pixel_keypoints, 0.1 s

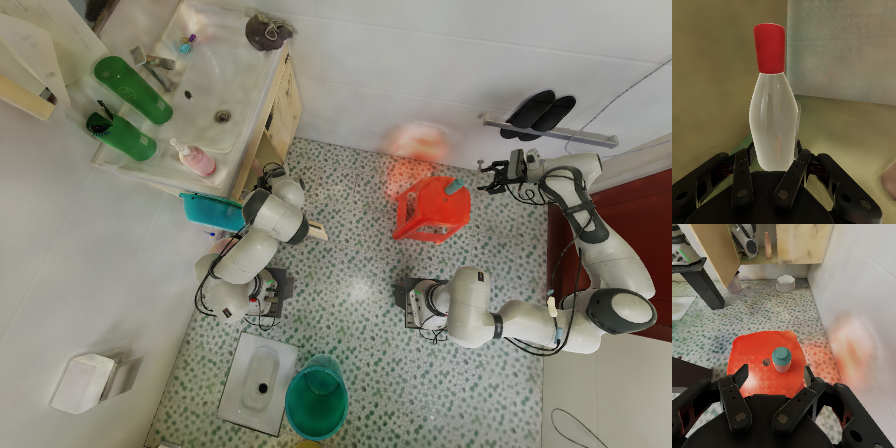R 661 -204 985, -59 -1 81, 30 -93 21, 89. L -489 -146 1219, -91 16 38, -7 -97 23, 63. Camera 1550, -3 -23 -97

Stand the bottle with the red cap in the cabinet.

R671430518637452517642421516 L432455500415457497415467504
